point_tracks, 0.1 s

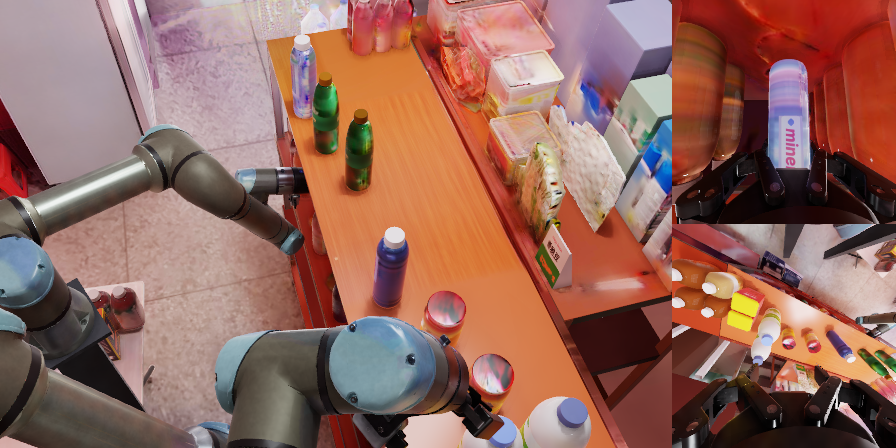R 148 192 771, 37 27 89, -62 -64 45, 88. L 35 -131 1823, 94 -7 33, -26 -78 57, 60. Camera 1539, 0 -59 -80
0: (433.9, 376.9, 0.664)
1: (489.5, 416.3, 0.746)
2: (427.0, 349.7, 0.795)
10: (308.2, 180.2, 1.783)
11: (344.3, 168.5, 1.846)
12: (351.7, 188.8, 1.800)

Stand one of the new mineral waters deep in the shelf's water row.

10: (312.0, 180.4, 1.786)
11: (349.8, 173.5, 1.838)
12: (353.6, 183.7, 1.815)
